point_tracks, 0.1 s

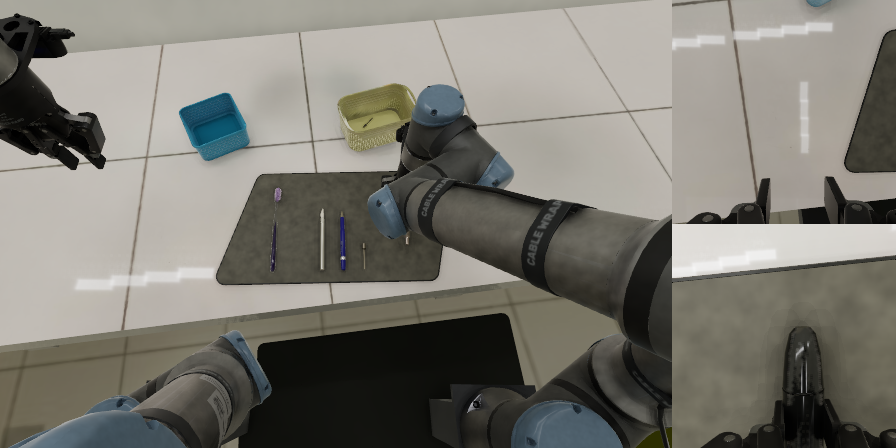R 167 -55 820, 2 43 90, 100 6 -4, 28. L -392 -99 537, 1 43 90, 100 -2 -1, 40. Camera 748, -1 -43 -90
0: (415.8, 172.5, 0.712)
1: (395.9, 200.4, 0.821)
2: (416.2, 201.5, 0.819)
10: (20.2, 103.4, 0.429)
11: (104.2, 160.3, 0.537)
12: (65.8, 161.1, 0.538)

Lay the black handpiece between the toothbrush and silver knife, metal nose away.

0: (418.7, 165.1, 0.687)
1: (403.7, 195.0, 0.796)
2: (412.4, 195.5, 0.795)
